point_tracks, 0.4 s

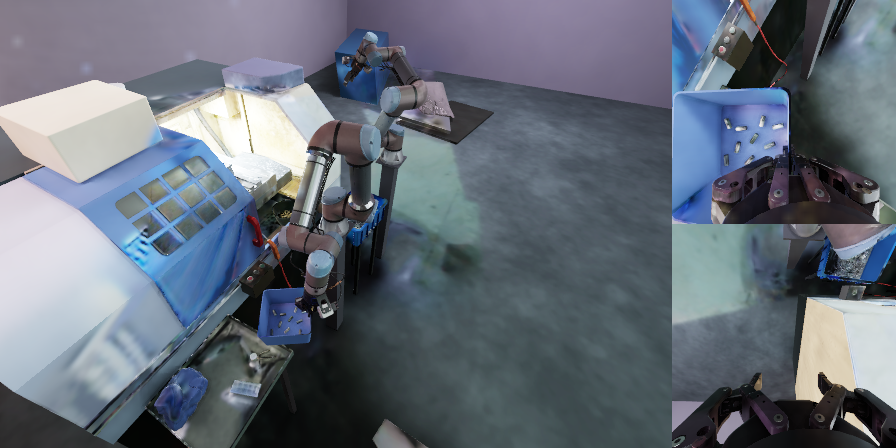R 74 -896 1991, -42 50 76, -47 60 -65, 88. L -96 337 1178, -15 73 67, 99 8 13, 4. Camera 1117, 0 -73 -68
0: (356.2, 67.1, 1.899)
1: (351.2, 81.1, 2.025)
2: (343.6, 86.3, 1.956)
10: (313.9, 295.1, 1.097)
11: (313.9, 313.4, 1.179)
12: (307.5, 313.2, 1.176)

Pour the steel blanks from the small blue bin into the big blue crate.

10: (326.3, 278.8, 1.100)
11: (325.0, 298.3, 1.182)
12: (319.7, 298.3, 1.178)
